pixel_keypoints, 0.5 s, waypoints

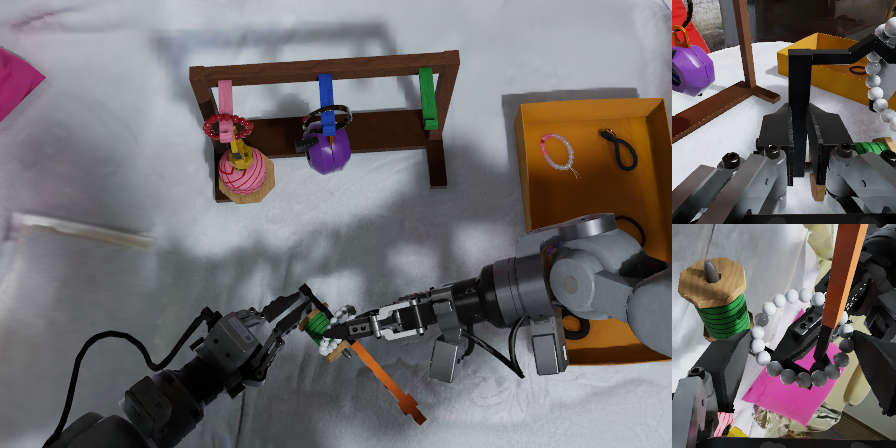R 7 119 1045, -90 23 36, -36 6 -93, 66. L -37 88 1077, 73 -56 39, 66 71 -23, 12. Camera 1229, 0 -32 -95

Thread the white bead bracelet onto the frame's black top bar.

R605624500520644505490666495 L390704500474621501463602499
